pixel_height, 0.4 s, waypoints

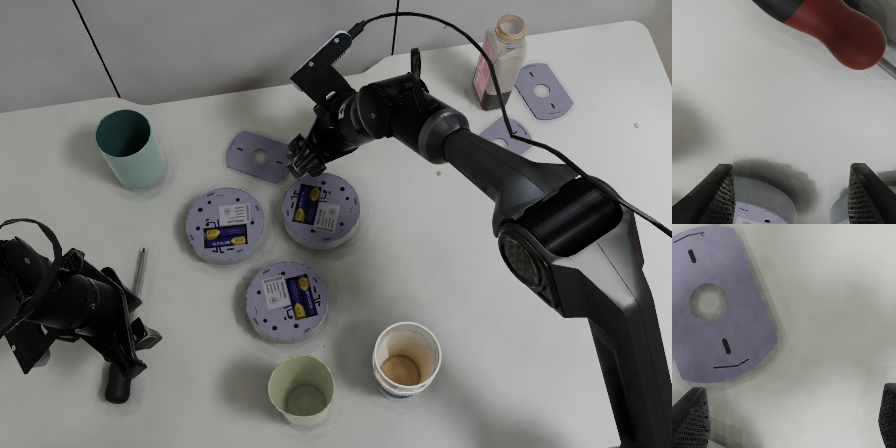R -26 886 503, -40 87 30, 67 5 74, 72. L -228 848 239, 34 94 9, -55 11 83, 46. Camera 941, 0 92 39, 100 0 0

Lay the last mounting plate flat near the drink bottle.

R269141054507459503501 L122345087493455489499
